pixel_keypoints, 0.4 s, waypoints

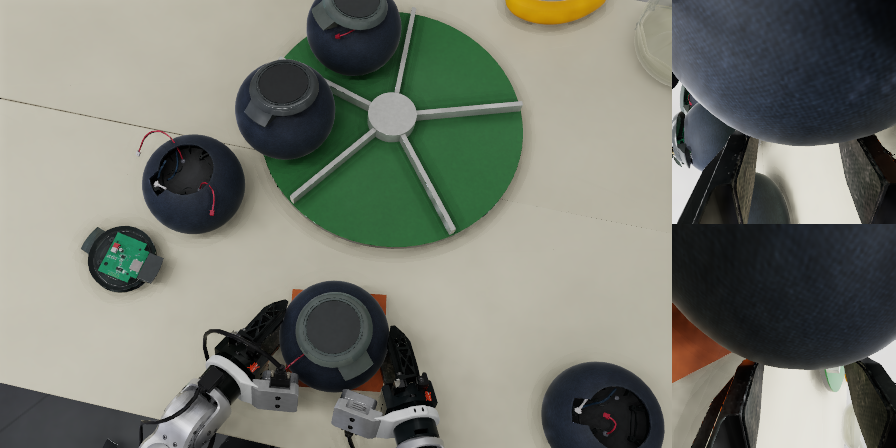R 70 152 783, -18 -74 65, 9 -67 -74, 42. L -71 120 795, 55 -59 60, -8 67 74, 42. Camera 842, 0 -33 -95

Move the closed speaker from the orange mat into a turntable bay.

R576814442541690448548648438 L385744441454656440455617440
